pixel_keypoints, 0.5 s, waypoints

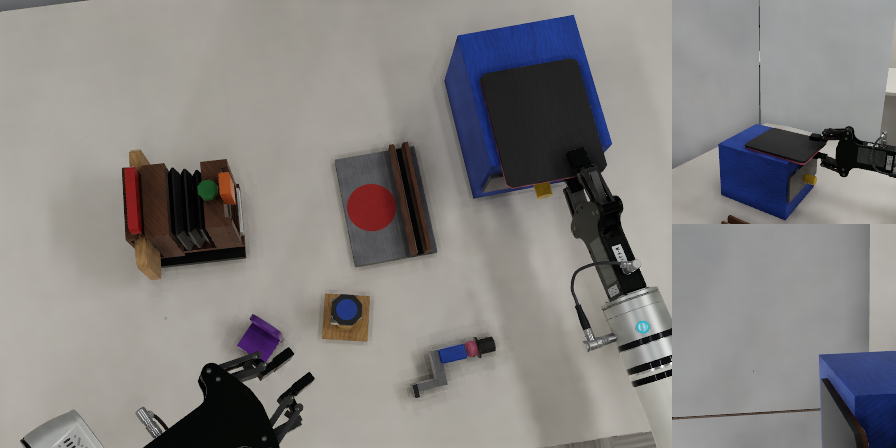R 242 -54 845, -31 -92 25, 0 26 96, 30. L -41 127 701, 73 -50 47, 64 75 -20, 21. Camera 921, 0 -26 -97

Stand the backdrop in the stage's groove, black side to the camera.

R784583500741414518735424484 L335856500465750501438700499
